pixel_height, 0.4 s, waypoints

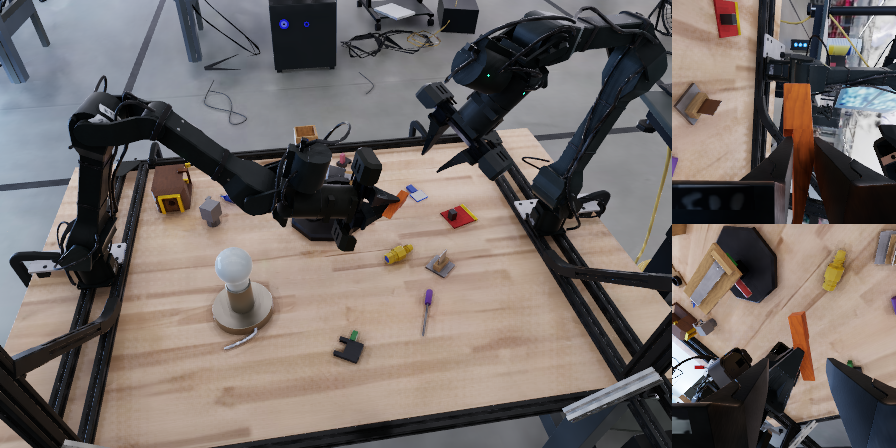R 166 467 655, -52 85 9, 61 45 -65, 36. L 100 545 631, 93 26 27, 24 -97 10, 12. Camera 726, 0 69 73, 100 0 0

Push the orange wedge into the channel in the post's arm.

R432166242493493487501 L397205178511512498488
